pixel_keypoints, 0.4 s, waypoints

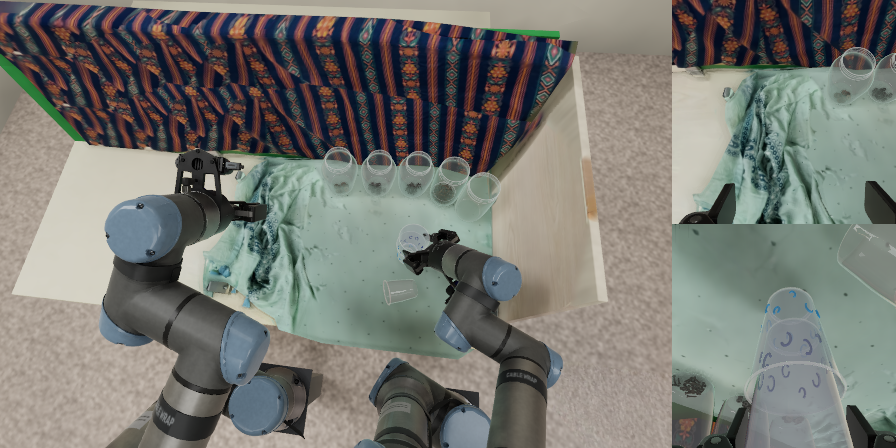R 210 56 983, -33 -16 93, -79 59 -18, 70. L -196 -35 736, 10 -13 99, 99 8 -9, 87. Camera 1097, -6 -35 -93

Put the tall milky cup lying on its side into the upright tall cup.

R606549507591518505567546507 L375483500429476500374470500
